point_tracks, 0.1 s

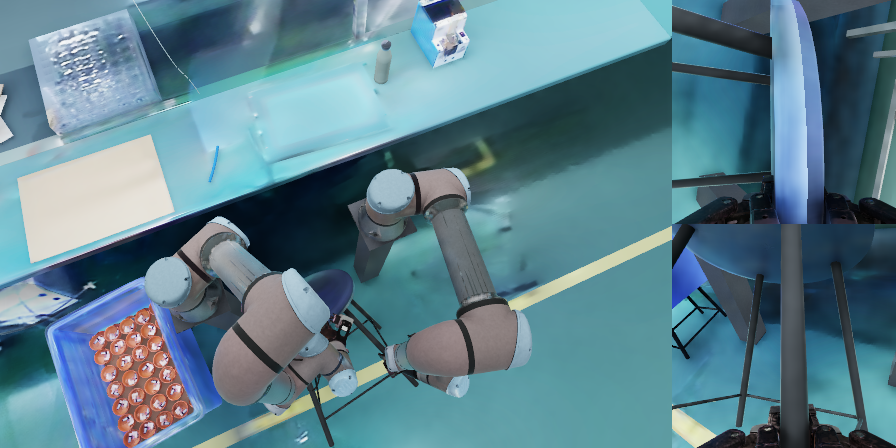R 173 460 1481, -65 -7 76, 60 -66 45, 22. L -44 309 1373, -21 -36 91, -43 -80 -42, 33. Camera 1962, 0 -32 -95
0: (410.8, 364.1, 1.390)
1: (381.2, 357.8, 1.471)
2: (387.6, 348.4, 1.490)
10: (329.7, 340.1, 1.264)
11: (319.1, 311.9, 1.361)
12: (326.2, 323.3, 1.384)

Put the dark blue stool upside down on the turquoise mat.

0: (412.2, 365.4, 1.364)
1: (384.9, 357.9, 1.455)
2: (388.1, 353.4, 1.464)
10: (328.4, 336.6, 1.256)
11: (321.7, 314.3, 1.366)
12: (324.6, 318.8, 1.373)
